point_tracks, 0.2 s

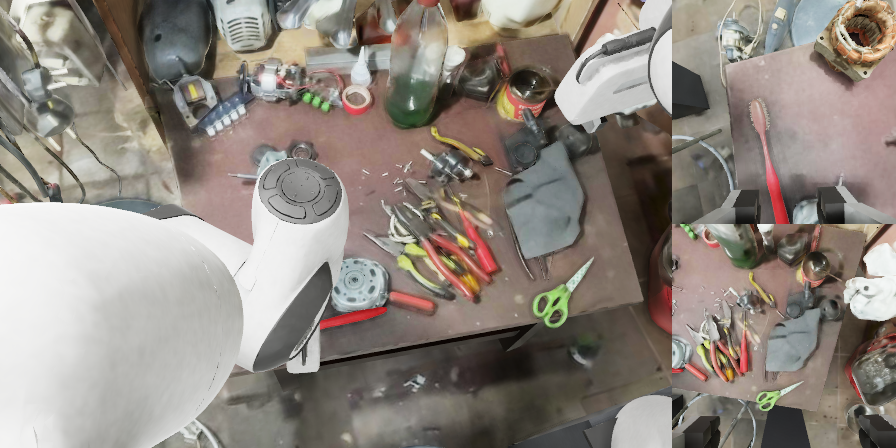R 303 -119 620, 1 42 91, 94 -32 14, 78. L -45 92 755, -6 43 90, -7 -90 42, 31. Camera 819, 0 -42 -91
0: (697.1, 21.4, 0.511)
1: (592.3, 120.9, 0.613)
2: (676.6, 92.9, 0.626)
10: (299.8, 262.4, 0.646)
11: (298.4, 279.1, 0.765)
12: (300.1, 318.3, 0.744)

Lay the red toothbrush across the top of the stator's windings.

10: (315.6, 269.8, 0.649)
11: (309.8, 284.0, 0.768)
12: (314.5, 324.9, 0.747)
